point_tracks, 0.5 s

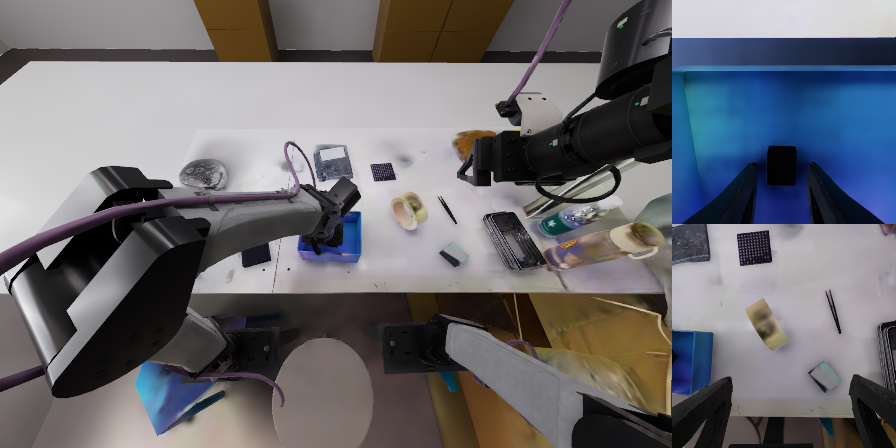R 261 -89 339, -3 0 100, 100 -1 3, 73. L -36 41 569, -3 26 97, 100 7 1, 31. Camera 550, 2 -44 -90
0: (570.4, 145.9, 0.219)
1: (459.3, 173.3, 0.338)
2: (511.1, 173.2, 0.340)
10: (322.1, 228.2, 0.453)
11: (332.5, 238.5, 0.569)
12: (315.1, 237.3, 0.568)

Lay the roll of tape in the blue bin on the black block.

0: (577.4, 180.5, 0.261)
1: (476.5, 205.0, 0.377)
2: (520.4, 200.5, 0.383)
10: (327.2, 211.2, 0.364)
11: (339.7, 223.9, 0.482)
12: (319.5, 221.1, 0.483)
